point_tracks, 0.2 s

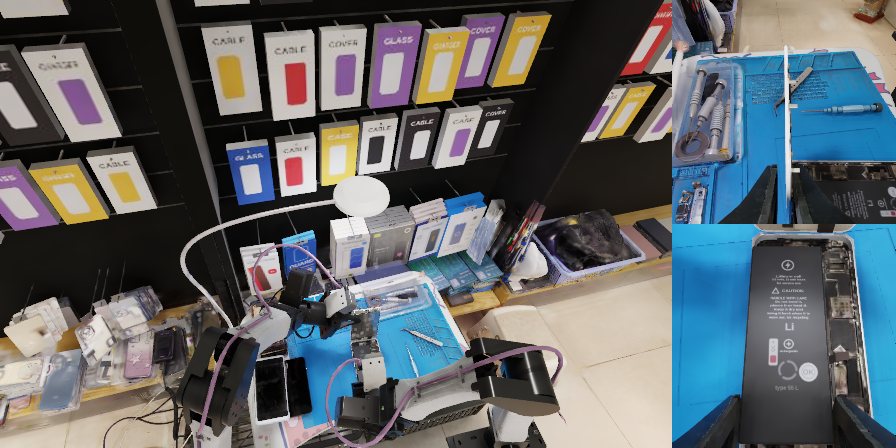R 83 400 949, -9 2 100, 99 -11 9, 46. L 48 241 971, 89 21 40, 14 70 -70, 8. Camera 1000, 0 -68 -74
0: (379.1, 406.6, 0.830)
1: (356.3, 386.8, 0.946)
2: (382.4, 382.8, 0.952)
10: (311.5, 312.9, 0.923)
11: (355.7, 323.3, 0.962)
12: (353.8, 313.9, 0.981)

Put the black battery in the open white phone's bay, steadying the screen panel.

0: (379.3, 406.5, 0.831)
1: (358.8, 386.8, 0.948)
2: (380.6, 383.3, 0.953)
10: (311.5, 312.9, 0.923)
11: (355.5, 322.4, 0.963)
12: (354.0, 314.7, 0.979)
